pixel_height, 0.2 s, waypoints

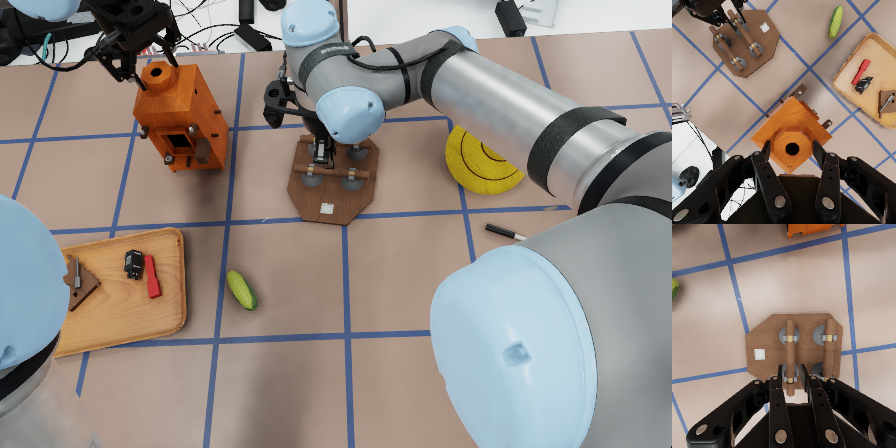R -50 707 473, 1 100 -1, 15 1 99, 30. L -347 563 564, 0 100 0, -70 0 -72, 68. Camera 798, -5 91 42, 100 5 0

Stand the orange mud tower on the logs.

R330158091500500500499 L158076232500500500460
